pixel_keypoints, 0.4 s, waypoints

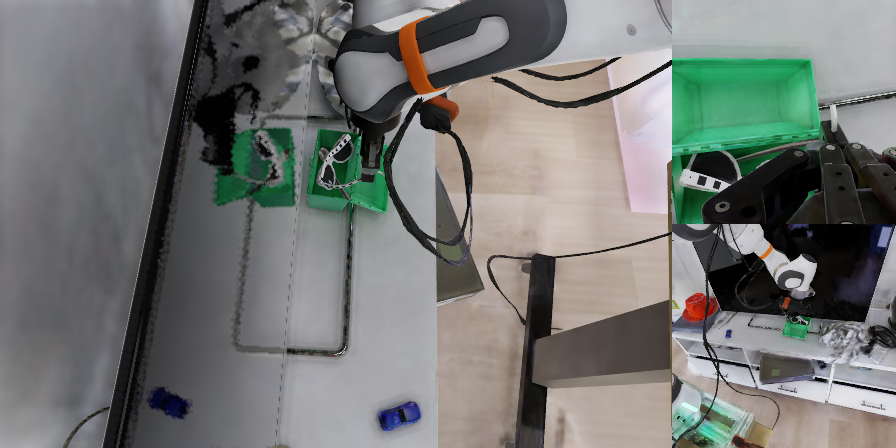R 54 -83 790, -4 65 76, -8 75 -65, 2. Camera 828, 1 -35 -94

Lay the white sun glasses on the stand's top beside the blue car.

R546313416539405425539417428
